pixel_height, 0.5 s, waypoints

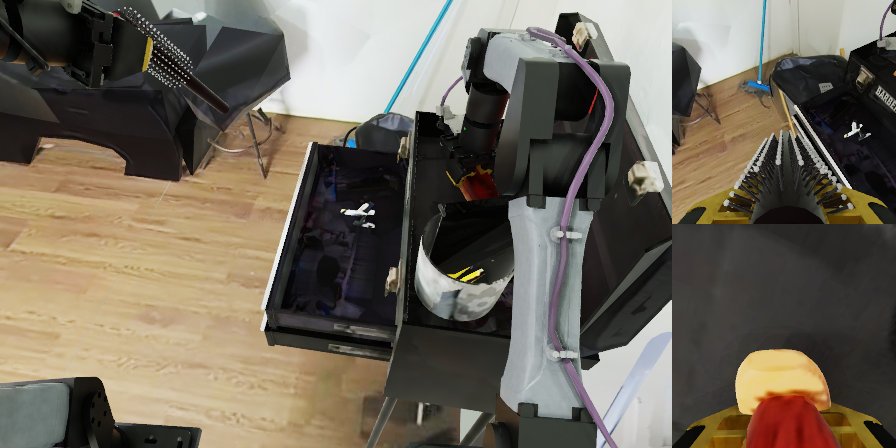R 233 554 543, 3 100 -5, 96 -1 26, 12. L -216 242 444, 44 51 73, 82 10 -56, 13. Camera 571, 0 78 62, 100 0 0

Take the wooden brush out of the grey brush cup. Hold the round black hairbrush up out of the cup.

R467180020499500501488 L137043329500500500487
